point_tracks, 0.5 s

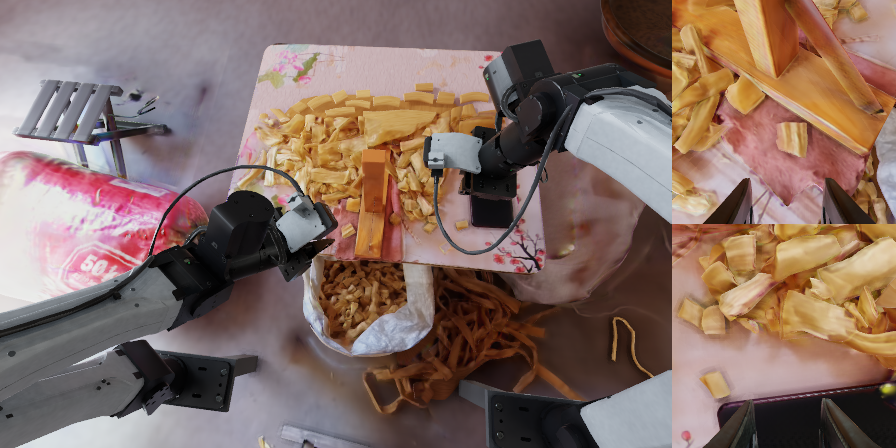R 218 -71 571, -11 21 97, 12 -97 22, 33. L -24 16 580, 69 -19 70, 50 82 -27, 35. Camera 611, -5 -33 -94
0: (509.2, 151.7, 0.454)
1: (465.2, 196.5, 0.565)
2: (466.2, 167.0, 0.577)
10: (263.0, 250.7, 0.495)
11: (329.9, 247.1, 0.572)
12: (314.0, 220.3, 0.587)

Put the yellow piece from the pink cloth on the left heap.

0: (520.4, 175.0, 0.456)
1: (477.2, 216.3, 0.566)
2: (469.3, 186.1, 0.577)
10: (262.3, 252.6, 0.499)
11: (329.8, 249.7, 0.574)
12: (314.1, 222.2, 0.589)
